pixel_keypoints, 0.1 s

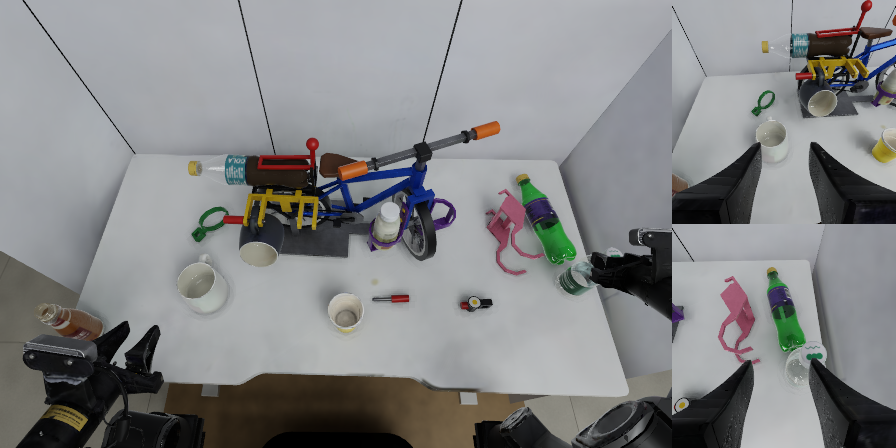R 490 63 678, 6 -30 95, 100 3 -5, 47. L -288 159 555, 14 -51 85, 99 11 -9, 40. Camera 850, -1 -49 -87

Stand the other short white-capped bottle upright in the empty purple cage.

R836613495770561497808568492 L245777500322667500284659500
